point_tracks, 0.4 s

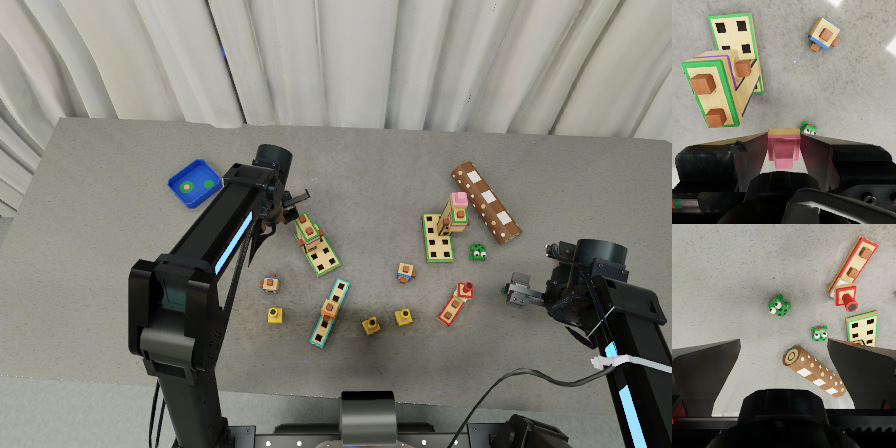R 377 142 747, 10 16 98, -95 -27 14, 79. L -135 -6 855, -8 20 98, -91 39 -15, 31. Camera 936, -2 -43 -90
0: (571.0, 303.2, 0.629)
1: (568.4, 309.0, 0.740)
2: (513.3, 292.9, 0.754)
10: (266.7, 207.4, 0.738)
11: (260.6, 226.0, 0.851)
12: (283.1, 216.4, 0.859)

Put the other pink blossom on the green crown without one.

0: (571.1, 303.4, 0.629)
1: (568.3, 309.1, 0.740)
2: (513.2, 293.0, 0.754)
10: (293.7, 198.2, 0.703)
11: (289.2, 217.0, 0.817)
12: (298.1, 212.8, 0.821)
